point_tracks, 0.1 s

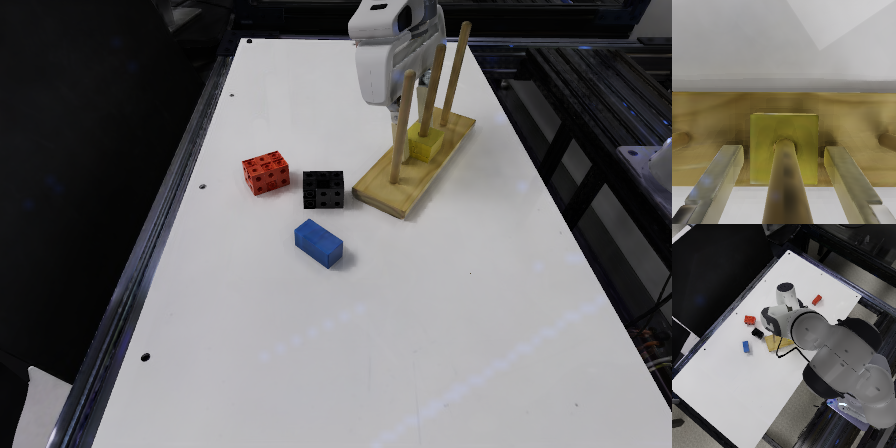R 124 -135 632, 20 77 60, -55 60 -58, 70. Camera 402, 2 -68 -73
0: (406.9, 61.6, 0.560)
1: (426.1, 125.8, 0.658)
2: (401.5, 152.8, 0.606)

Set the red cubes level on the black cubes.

0: (401.5, 37.6, 0.540)
1: (426.3, 106.8, 0.637)
2: (396.4, 135.1, 0.582)
